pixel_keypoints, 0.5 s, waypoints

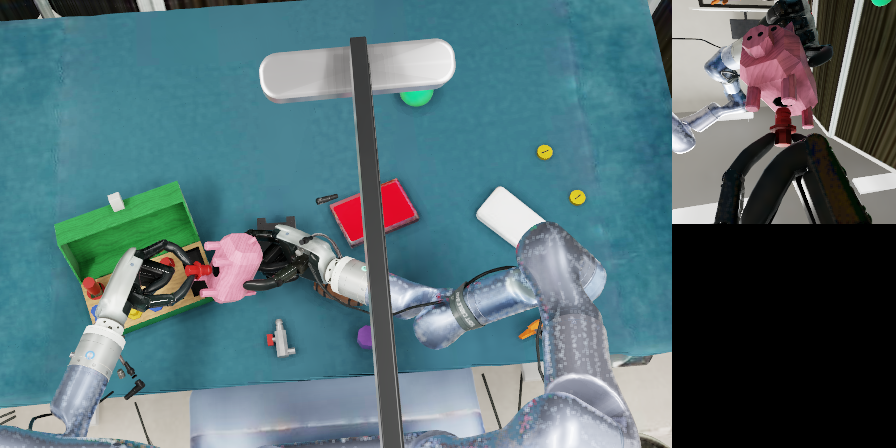R -140 69 1247, -89 19 -41, -43 -66 62, 60, tips -12 87 128, -24 136 147, -25 78 85, -39 80 71, -56 81 63. L -206 67 1201, 95 -31 -6, -27 -90 35, 14, tips 28 96 115, 53 112 138, 40 78 77, 54 79 64, 69 81 54. Camera 1331, 0 -35 -94

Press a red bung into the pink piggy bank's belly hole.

R479543500411581512402557489t500500500i500500500 L290607506364559503367578508t500500500i500500500m500500500
